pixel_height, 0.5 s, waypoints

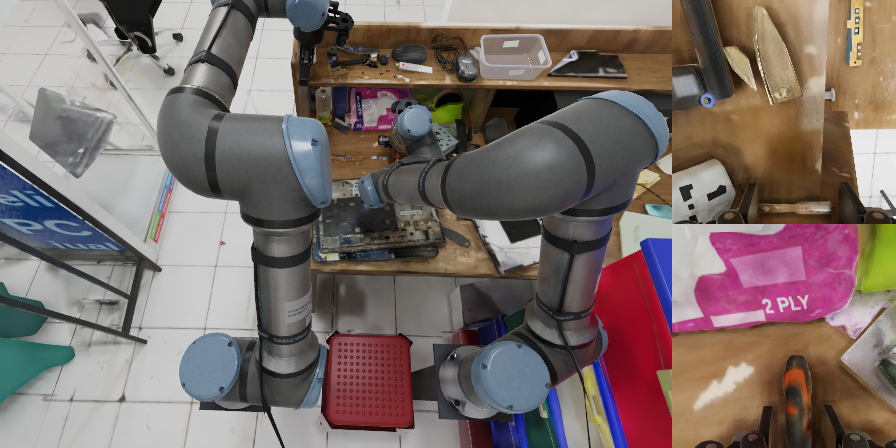R 185 886 704, 4 88 47, 100 1 -10, 38. L -91 671 779, -17 99 1, -4 0 -100, 59. Camera 908, -1 90 44, 100 1 0

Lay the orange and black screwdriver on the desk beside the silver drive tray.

R399145029500500499463 L304075234500500500499
